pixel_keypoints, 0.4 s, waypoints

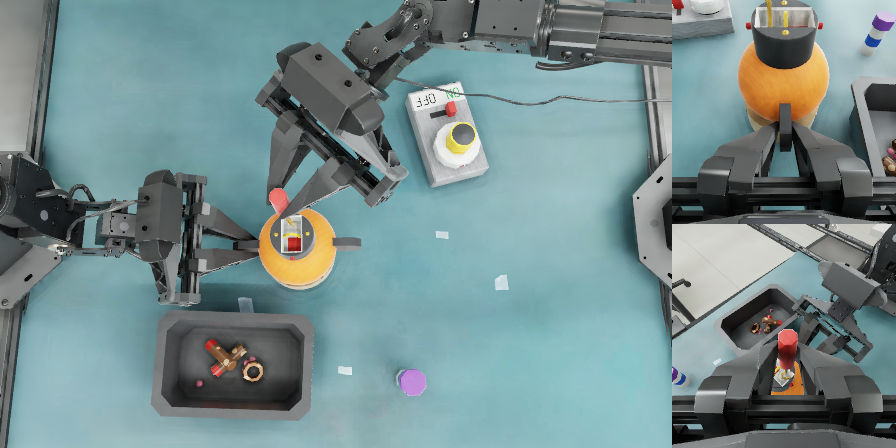R -51 -25 573, -60 73 33, -72 -67 17, 15. L -110 29 723, 87 12 48, 0 97 -24, 10. Camera 781, 2 -20 -98

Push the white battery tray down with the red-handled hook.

R524330527459482529445462525 L312519500411547501412524498
